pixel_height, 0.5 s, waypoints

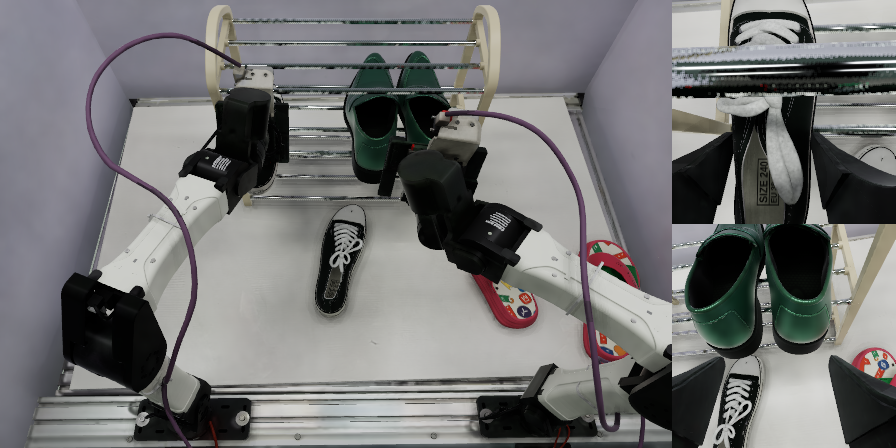R 131 644 479, 4 29 95, 99 11 -7, 87. L -146 701 586, -2 49 87, 100 5 0, 61. Camera 952, -1 87 50, 100 1 0

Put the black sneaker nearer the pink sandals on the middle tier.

R360248180482502494501 L263132253508505497459
